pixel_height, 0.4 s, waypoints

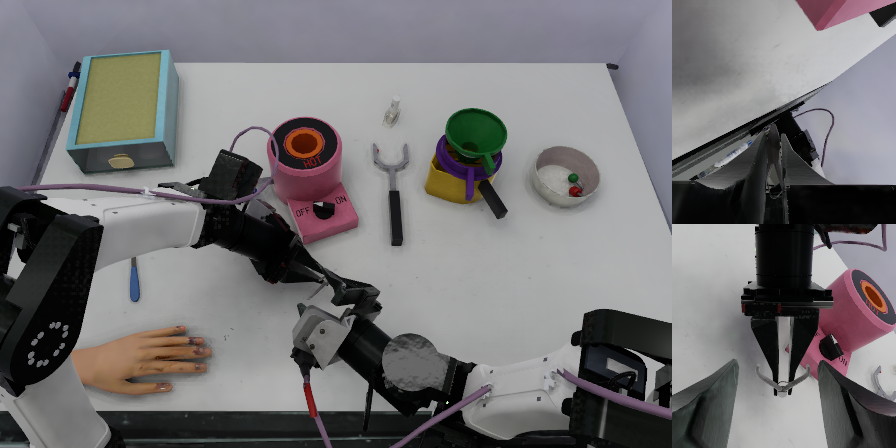R -26 614 253, -74 7 67, 53 -57 63, 55. L -20 674 306, 73 68 -1, 54 -56 63, 8. Camera 727, 0 86 51, 100 -1 0

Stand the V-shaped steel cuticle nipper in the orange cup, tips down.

R314291114500500500497 L320274054500500500492
